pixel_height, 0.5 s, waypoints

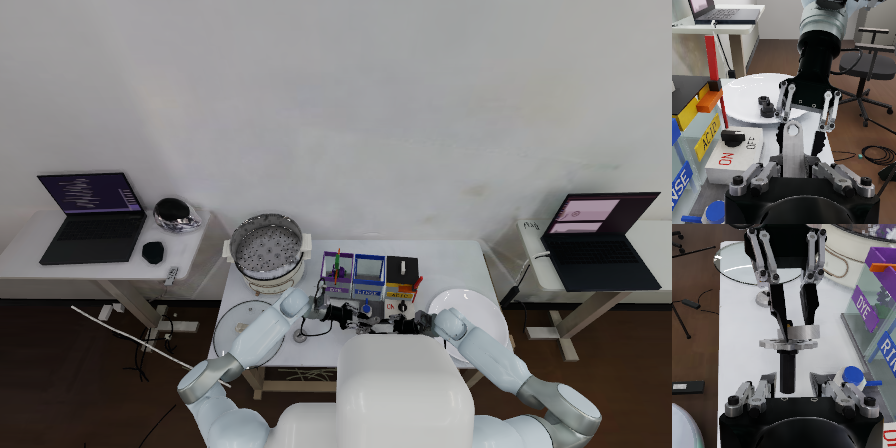R 140 1216 505, -73 65 23, 22 -9 97, 39. L 109 1175 512, 87 50 -2, -2 1 -100, 25. Camera 1339, -1 77 64, 100 1 0

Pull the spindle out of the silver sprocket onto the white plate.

R370330103499500500461 L370322164500500500475
